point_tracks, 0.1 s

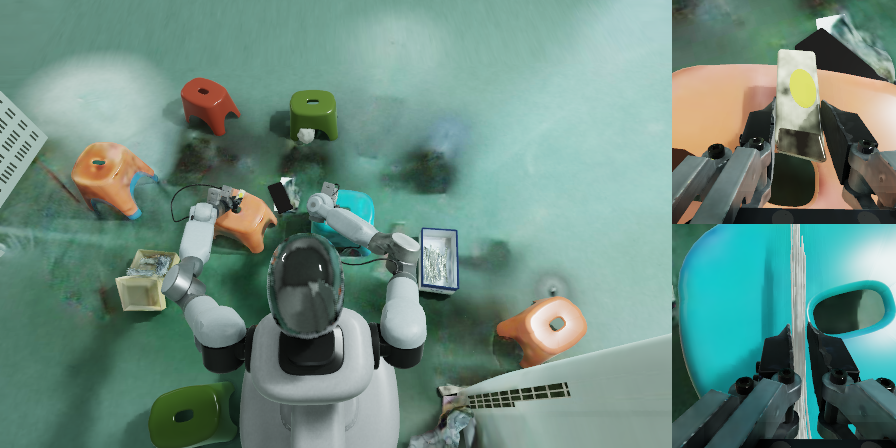R -15 -75 1631, 15 -3 99, 95 27 -13, 10. L -444 -119 1682, 21 -28 94, 95 28 -13, 28. Camera 1678, 1 -46 -89
0: (328.1, 206.6, 1.512)
1: (329.4, 206.1, 1.633)
2: (335.9, 207.9, 1.629)
10: (225.8, 204.0, 1.570)
11: (243.4, 199.3, 1.679)
12: (233.8, 196.4, 1.685)

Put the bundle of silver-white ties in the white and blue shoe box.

0: (328.0, 206.8, 1.510)
1: (330.3, 206.5, 1.630)
2: (334.6, 207.7, 1.627)
10: (225.9, 204.0, 1.570)
11: (242.8, 199.1, 1.679)
12: (234.6, 196.6, 1.685)
